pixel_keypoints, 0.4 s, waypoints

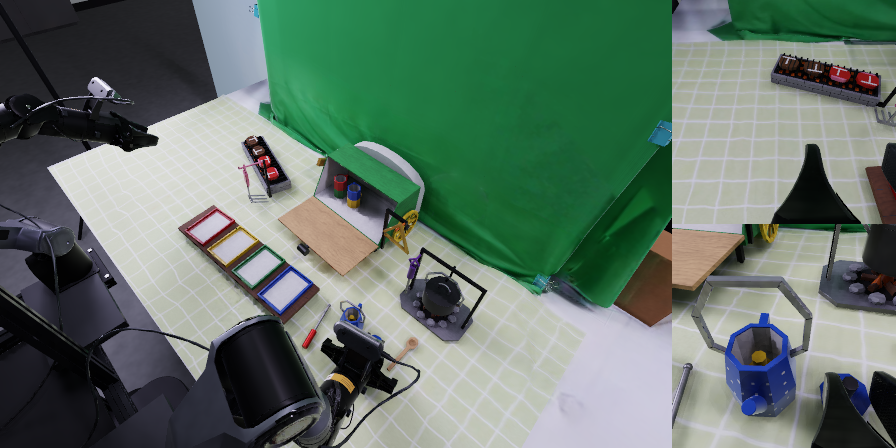R 72 232 691, 47 -26 85, 85 40 -35, 23. L -432 -203 811, 58 -5 82, 70 54 -47, 45. Camera 698, 0 -66 -75

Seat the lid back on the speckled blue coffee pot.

R510736515525668514548686511 L252353500318375502307359498
